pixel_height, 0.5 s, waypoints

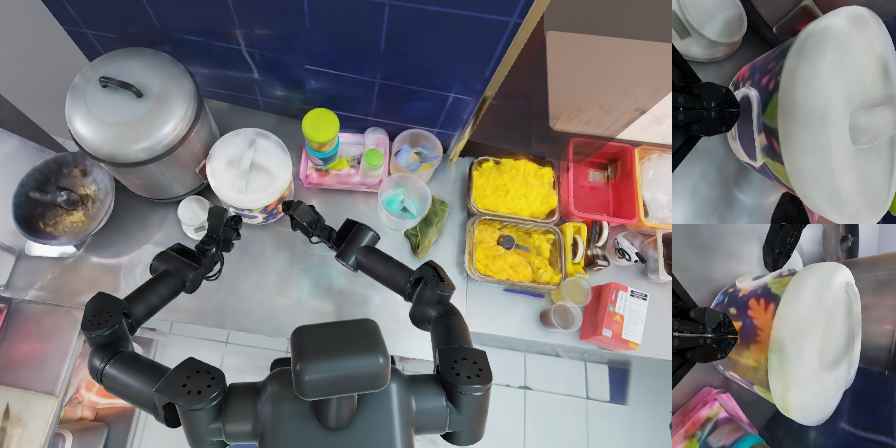R -150 1331 503, -60 52 61, 65 -13 75, 0. L -310 1353 462, 18 70 69, 96 4 -29, 0. Camera 1452, 1 95 31, 100 -1 0

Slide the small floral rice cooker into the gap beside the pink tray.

R283196148503501502500 L236205134505500499500
